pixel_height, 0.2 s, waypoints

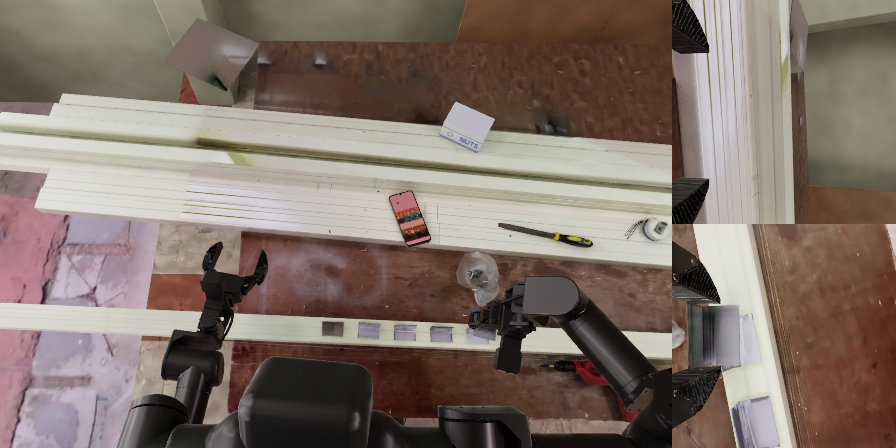R 386 1202 200, -1 100 1, -97 -1 24, 57. L -239 1168 408, 20 26 94, 98 -1 -20, 105. Camera 1298, 0 93 37, 100 0 0

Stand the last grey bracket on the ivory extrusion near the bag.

R511331092500481499459
